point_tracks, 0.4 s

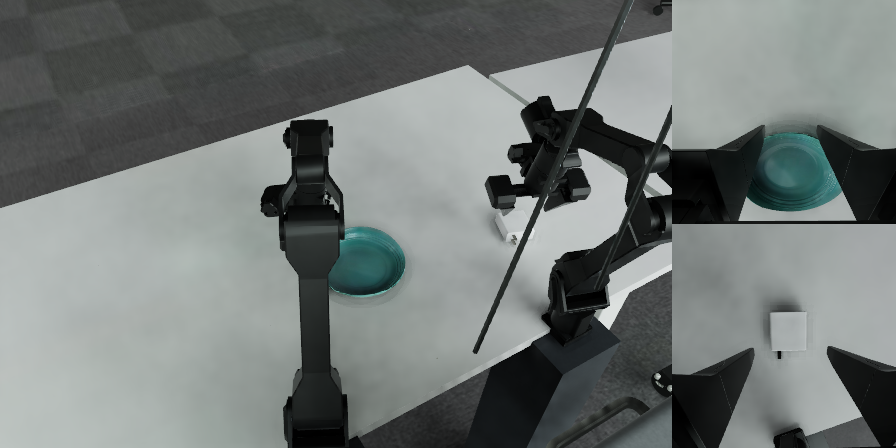R 373 -29 1165, -4 53 85, 99 -10 11, 83. L -55 34 1132, -8 73 68, 18 -66 73, 60. Camera 871, 0 -72 -70
0: (546.7, 172.5, 1.063)
1: (500.8, 211.9, 1.159)
2: (550.8, 206.7, 1.170)
10: (310.1, 194.0, 1.050)
11: (311.4, 228.0, 1.161)
12: (302.3, 256.7, 1.103)

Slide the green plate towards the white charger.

0: (546.8, 172.7, 1.063)
1: (500.5, 212.1, 1.159)
2: (551.3, 206.8, 1.170)
10: (308.9, 195.5, 1.053)
11: (310.6, 229.2, 1.164)
12: (301.7, 258.1, 1.105)
